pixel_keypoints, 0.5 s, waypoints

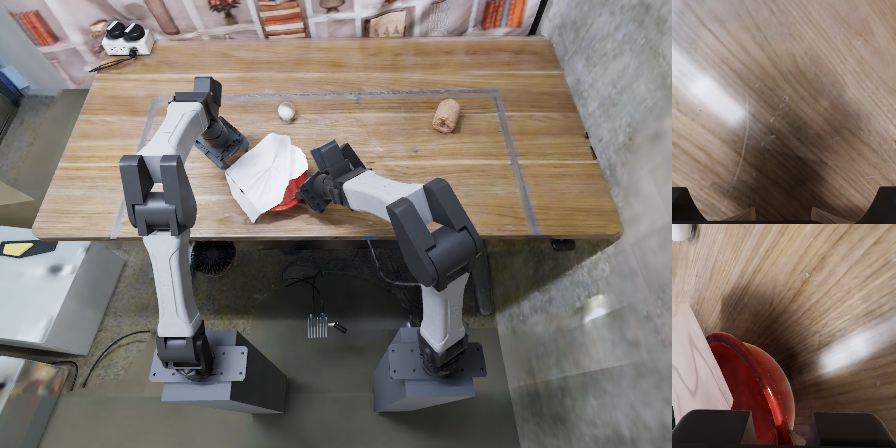R -96 -60 947, -44 -6 89, 59 73 34, 9. L -255 -164 1018, 0 18 98, 67 -73 14, 49. Camera 858, -1 -46 -89

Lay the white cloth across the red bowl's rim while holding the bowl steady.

R481462491456451489468474496 L392380496415391496395422496
